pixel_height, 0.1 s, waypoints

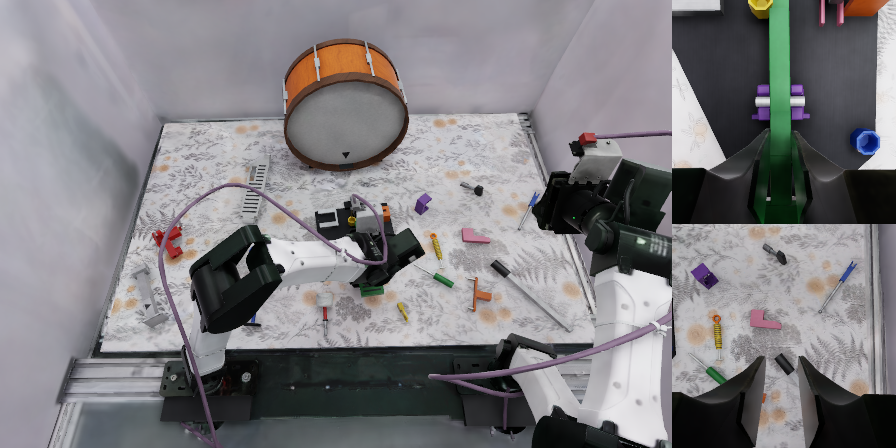R 377 592 383, -1 57 82, 100 0 1, 25. L 51 808 394, -8 69 72, 99 -1 12, 16. Camera 853, -2 86 51, 100 2 0

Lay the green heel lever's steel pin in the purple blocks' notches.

R547207261500500500501 L365255038500500500484
